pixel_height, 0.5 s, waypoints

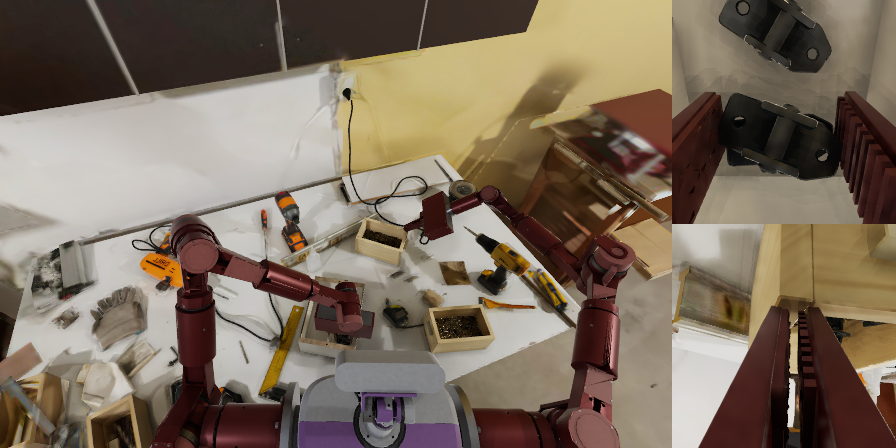R 260 933 763, -74 67 8, -12 0 -99, 2. L 21 1005 386, 0 100 0, 99 0 -17, 39. Camera 1037, 0 77 64, 100 0 0

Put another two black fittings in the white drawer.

R408228102500499498501 L344329096501501500515
